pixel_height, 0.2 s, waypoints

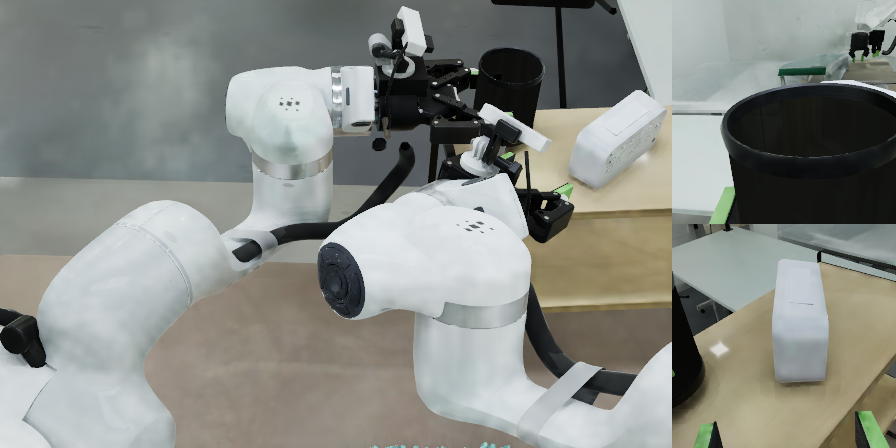R 228 666 732, 66 28 69, 73 -1 -69, 72. L 213 673 886, 100 2 5, 6 -1 -100, 80. Camera 1075, 0 71 70, 100 0 0

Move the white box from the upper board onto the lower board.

R541176408502504499499 L505104393500500500460
